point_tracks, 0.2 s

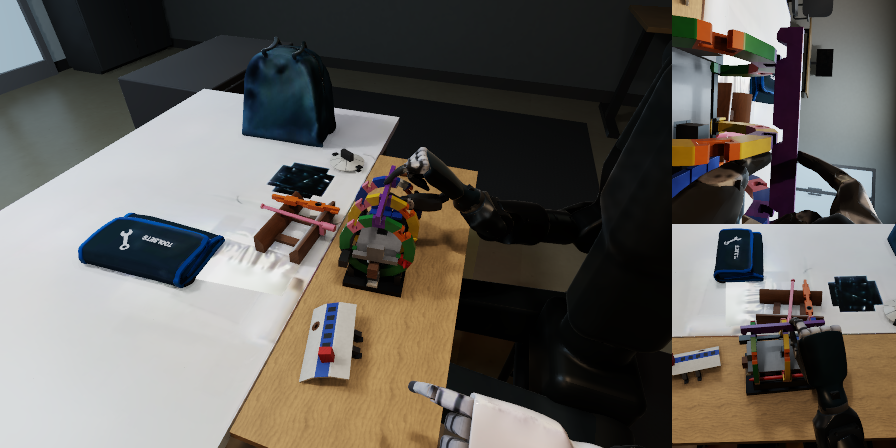R 95 -65 715, -98 15 12, -19 -76 -62, 20, tips 9 93 176, 9 134 187, -6 89 119, -24 94 123, -44 99 121. L 102 186 438, -60 -1 80, -71 -44 -54, 37, tips -14 98 176, -12 157 180, 3 103 116, 23 104 115, 41 111 118. Camera 570, 0 -77 -63
0: (455.5, 177.5, 0.700)
1: (389.4, 197.1, 0.727)
2: (386.9, 179.3, 0.702)
3: (0.009, 0.093, 0.176)
4: (0.009, 0.134, 0.187)
5: (-0.006, 0.089, 0.119)
6: (-0.024, 0.094, 0.123)
7: (-0.044, 0.099, 0.121)
10: (536.3, 439.7, 0.342)
11: (412.1, 385.6, 0.423)
12: (442.1, 396.3, 0.454)
13: (-0.014, 0.098, 0.176)
14: (-0.012, 0.157, 0.180)
15: (0.003, 0.103, 0.116)
16: (0.023, 0.104, 0.115)
17: (0.041, 0.111, 0.118)

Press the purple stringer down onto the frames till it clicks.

0: (455.1, 179.5, 0.702)
1: (388.6, 194.6, 0.723)
2: (387.4, 185.7, 0.711)
10: (536.4, 439.6, 0.342)
11: (410.9, 385.0, 0.422)
12: (443.3, 396.6, 0.455)
